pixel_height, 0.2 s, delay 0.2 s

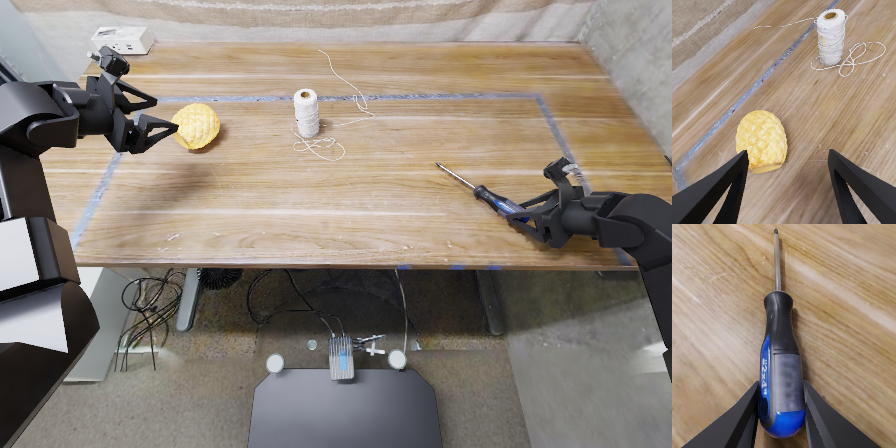R 351 492 307, -45 72 53, 77 1 64, 32. L -312 361 433, 50 55 66, 65 26 -71, 63. Base. Camera 517, 0 87 50, 100 0 0

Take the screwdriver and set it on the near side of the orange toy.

R513198075502493506468 L192117183525529521501 B500500499
